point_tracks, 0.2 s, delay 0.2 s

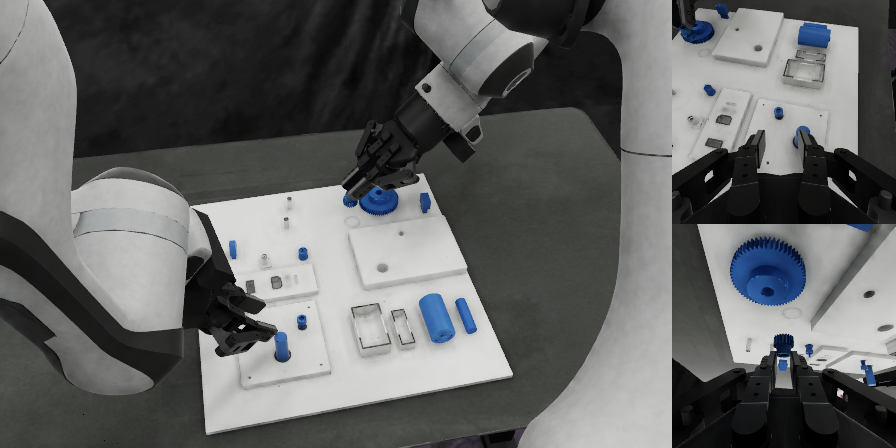R 31 -59 940, -71 65 27, 41 69 -60, 14. L -97 114 774, 58 32 75, 41 68 -61, 34. Camera 720, 0 -69 -73
0: (417.3, 127.5, 0.907)
1: (352.5, 176.7, 0.950)
2: (362.2, 191.6, 0.930)
10: (180.8, 294.3, 0.684)
11: (264.1, 335.0, 0.757)
12: (249.2, 301.0, 0.790)

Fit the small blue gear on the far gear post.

0: (391.8, 117.8, 0.903)
1: (330.5, 172.4, 0.939)
2: (336.1, 180.7, 0.926)
10: (195.0, 236.5, 0.736)
11: (271.4, 281.4, 0.808)
12: (257.1, 252.0, 0.842)
